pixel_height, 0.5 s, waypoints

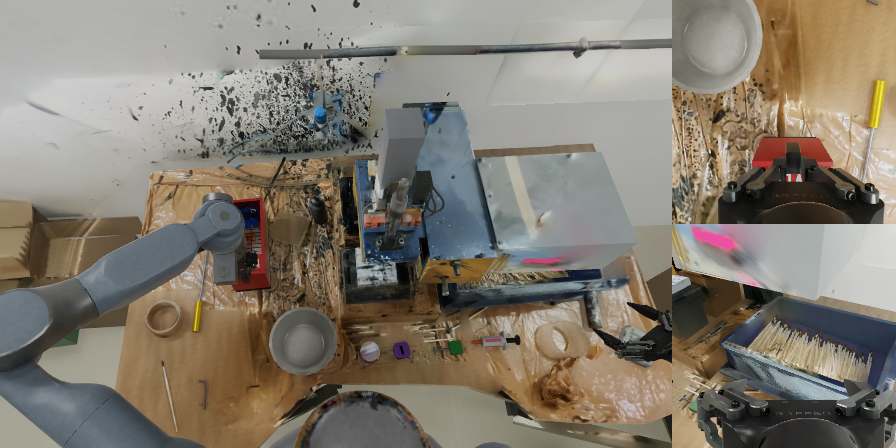R 580 920 275, -45 57 69, 85 3 53, 103. L -219 1036 411, -1 100 7, -99 0 -11, 16. Camera 1187, 0 88 47, 100 -1 0

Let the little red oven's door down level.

L245291141507499501493
